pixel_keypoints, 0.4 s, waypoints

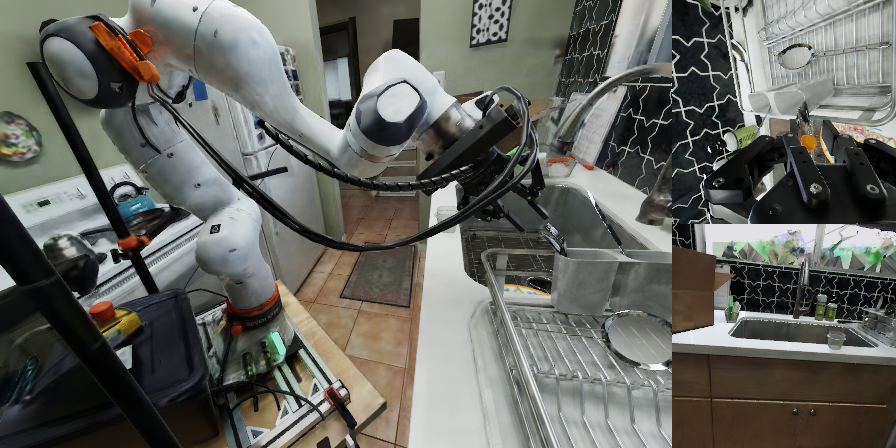R 311 -10 430, 70 71 -2, -54 55 63, 33. Camera 410, -13 -89 -44

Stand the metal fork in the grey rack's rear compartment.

R659434497731499492697524495
